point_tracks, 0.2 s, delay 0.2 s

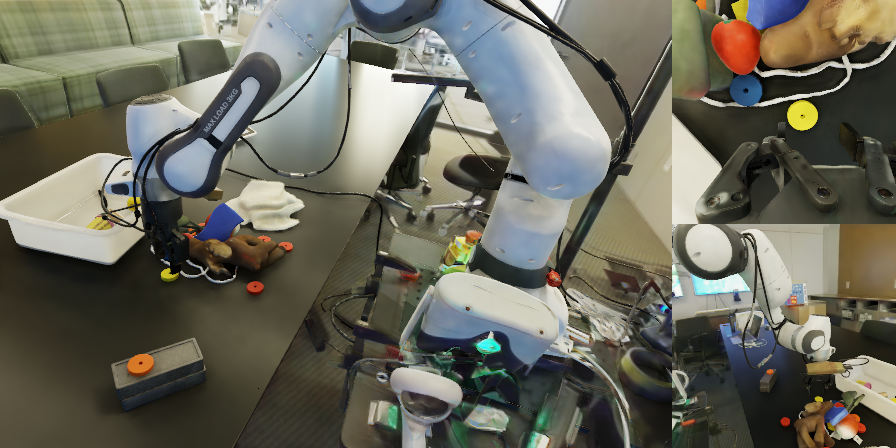R -357 82 841, -13 85 50, 75 42 -51, 56. Camera 604, 14 -84 -52
0: (163.0, 213.4, 0.780)
1: (158.6, 254.3, 0.860)
2: (177.9, 271.0, 0.822)

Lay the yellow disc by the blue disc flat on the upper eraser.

0: (162.0, 218.4, 0.789)
1: (158.2, 257.4, 0.870)
2: (177.2, 274.4, 0.833)
